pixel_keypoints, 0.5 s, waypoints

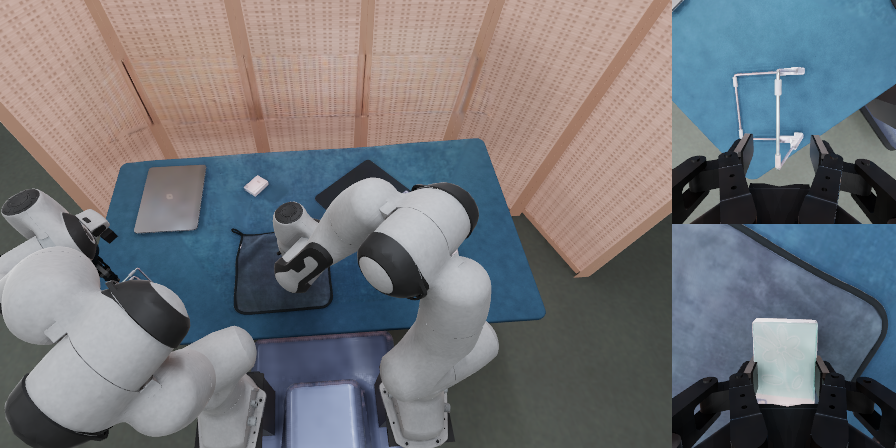R -112 147 1213, 0 53 85, 52 72 -45, 44. L -598 130 1022, 0 53 85, 82 49 -30, 51. Camera 1176, 0 -53 -85

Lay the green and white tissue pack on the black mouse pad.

R499468577497496563501503579 L247543500280584501264565499
